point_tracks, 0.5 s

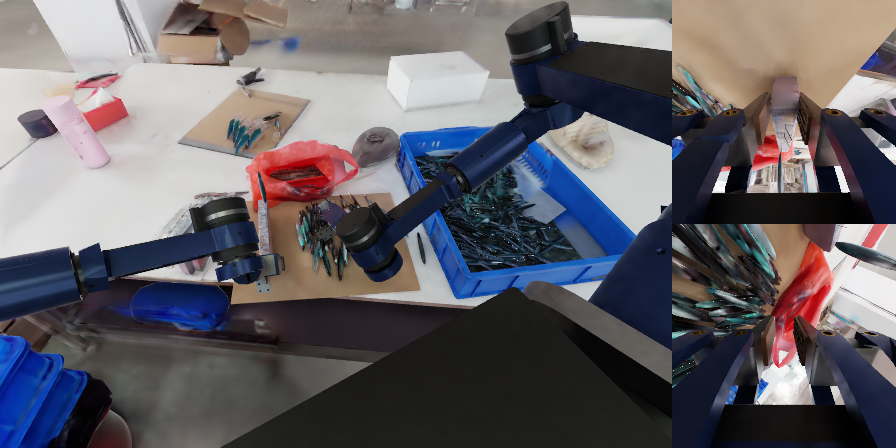R -23 -36 803, -30 -30 91, -60 -68 -42, 19. L -164 100 758, -10 12 99, -98 14 -12, 24. Base. Head -27 48. Camera 683, 0 -67 -74
0: (341.9, 224.1, 0.695)
1: (331.6, 215.1, 0.812)
2: (322.0, 204.1, 0.795)
10: (260.1, 266.8, 0.639)
11: (257.3, 267.6, 0.755)
12: (276.2, 264.7, 0.760)
base: (0.000, 0.000, 0.000)
head: (-0.471, 0.836)

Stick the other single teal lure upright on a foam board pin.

0: (364.6, 219.5, 0.671)
1: (359.3, 224.1, 0.793)
2: (360.7, 208.4, 0.789)
10: (260.1, 266.9, 0.639)
11: (258.4, 267.5, 0.755)
12: (275.1, 265.0, 0.760)
head: (-0.470, 0.836)
